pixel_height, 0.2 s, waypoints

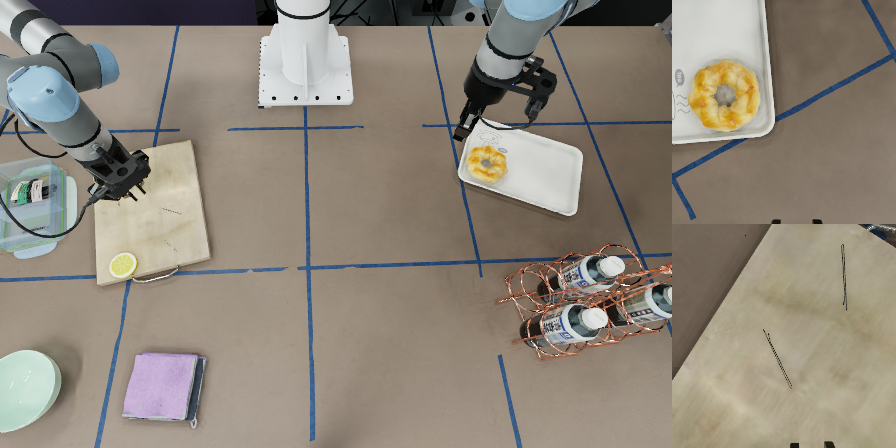R -419 743 403, 0 100 0, -64 0 -77, 20. L 286 605 488, 1 100 0, -45 0 -89, 24. Camera 810, 4 91 41, 100 -4 0

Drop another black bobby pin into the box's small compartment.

R162203051500453500499 L461131205500500500501
